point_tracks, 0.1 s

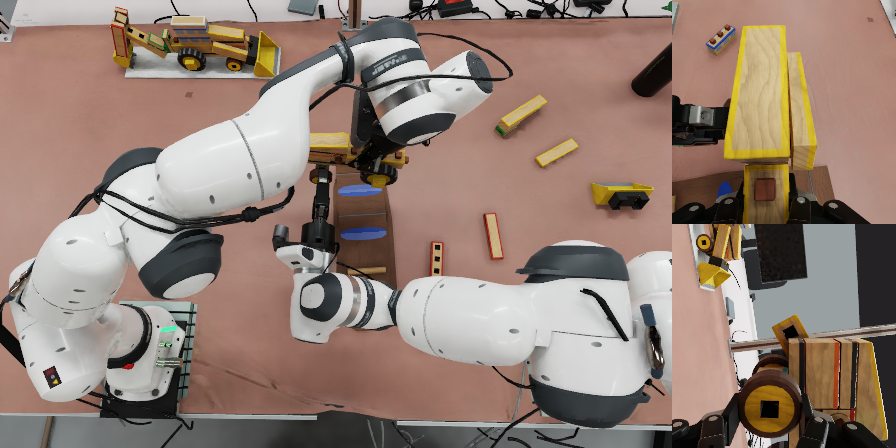R -30 -104 908, 6 -95 30, 11 -29 -95, 51. L 41 -148 888, -50 21 84, 8 -95 29, 32. Camera 1057, -3 -31 -95
0: (319.1, 229.0, 0.872)
1: (321.6, 184.2, 0.942)
2: (324.0, 171.6, 0.874)
10: (387.5, 135.3, 0.787)
11: (355.5, 146.3, 0.895)
12: (353.9, 167.8, 0.880)

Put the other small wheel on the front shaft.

0: (321.9, 238.9, 0.867)
1: (325.1, 189.7, 0.917)
2: (326.2, 184.6, 0.887)
10: (387.7, 135.6, 0.787)
11: (355.3, 153.0, 0.891)
12: (354.6, 161.3, 0.885)
